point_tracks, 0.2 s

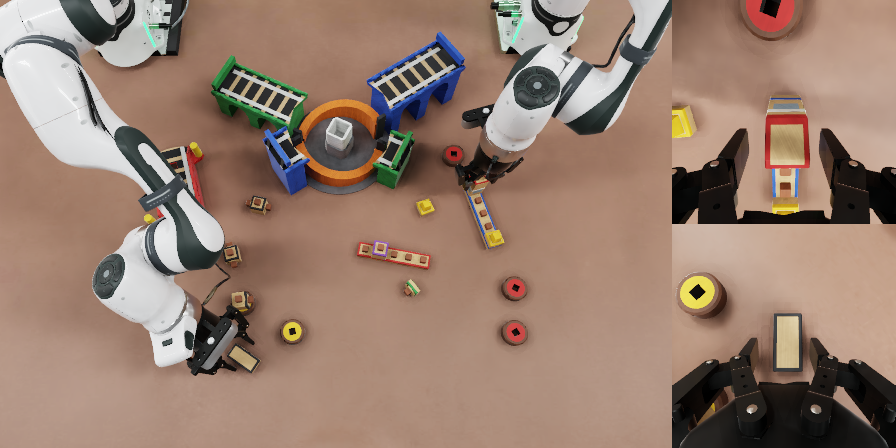R -198 266 1009, 44 54 72, -55 79 -26, 58. L 313 -93 1078, 3 33 94, 96 -26 6, 58. Camera 1059, -1 -33 -94
0: (202.8, 331.2, 0.923)
1: (251.0, 337.3, 1.019)
2: (228.4, 369.9, 0.999)
10: (493.6, 156.3, 0.965)
11: (495.3, 177.1, 1.080)
12: (461.7, 186.0, 1.075)

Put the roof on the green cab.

0: (203.8, 334.1, 0.924)
1: (251.5, 340.0, 1.021)
2: (229.1, 372.4, 1.000)
10: (494.6, 155.4, 0.963)
11: (496.4, 176.4, 1.079)
12: (462.8, 185.2, 1.074)
